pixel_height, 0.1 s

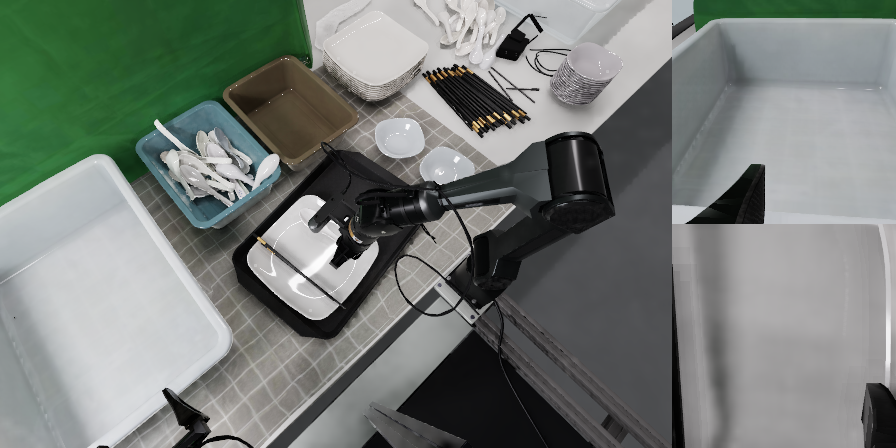R 28 711 271, -16 98 12, 63 1 78, 12. L -283 581 -51, -68 18 71, 73 2 69, 98. Camera 774, 0 91 41, 100 0 0

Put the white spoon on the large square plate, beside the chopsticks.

R347252033500499500488 L138425193500500500501
